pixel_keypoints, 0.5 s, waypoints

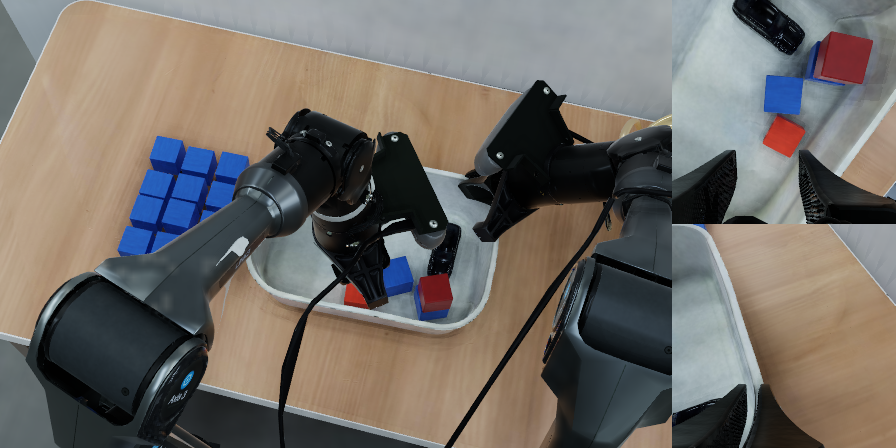R 151 -45 1007, -60 2 80, 57 -69 45, 10. L 21 33 948, 13 41 90, 35 83 -43, 42. Camera 959, 0 -43 -90

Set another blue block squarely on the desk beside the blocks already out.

R723429500631451501642428499 L533485514558596512540513513
